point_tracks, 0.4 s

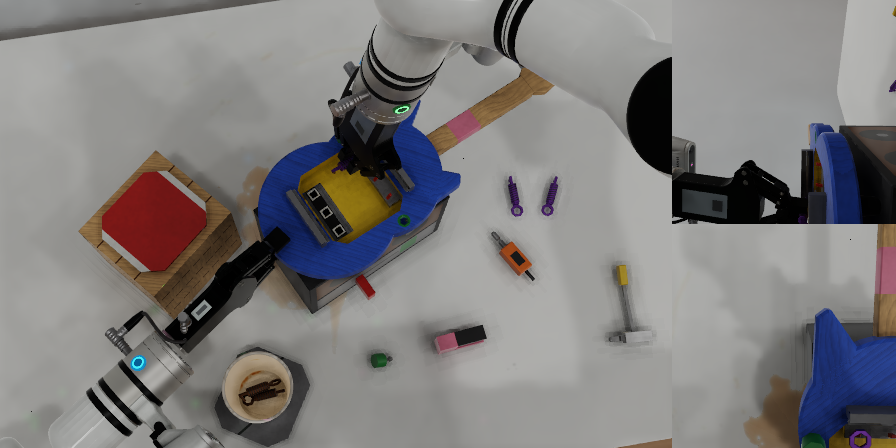R 17 -65 918, -18 32 93, 54 82 -18, 8. L -59 21 919, 70 -69 21, 0 29 96, 18. Camera 1037, 0 -29 -96
0: (379.6, 104.4, 0.806)
1: (345.1, 146.8, 0.920)
2: (360.8, 169.8, 0.915)
10: (187.7, 331.0, 0.894)
11: (277.7, 249.9, 0.937)
12: (275.3, 239.5, 0.901)

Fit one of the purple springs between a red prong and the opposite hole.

0: (378.3, 110.5, 0.814)
1: (346.5, 155.3, 0.927)
2: (357.6, 171.5, 0.923)
10: (187.5, 331.2, 0.894)
11: (277.0, 247.7, 0.929)
12: (275.7, 242.3, 0.910)
